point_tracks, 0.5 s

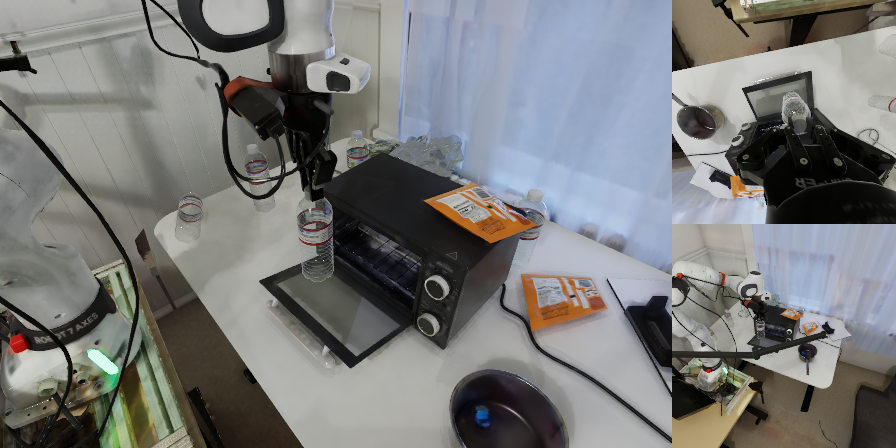R -39 -58 616, 3 79 62, -47 -53 70, 28. Camera 632, -6 -78 -62
0: (306.4, 118.3, 0.542)
1: (318.5, 195.8, 0.599)
2: (305.8, 182.0, 0.633)

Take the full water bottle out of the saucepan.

0: (250.3, 99.4, 0.651)
1: (266.7, 162.0, 0.721)
2: (259.8, 159.2, 0.731)
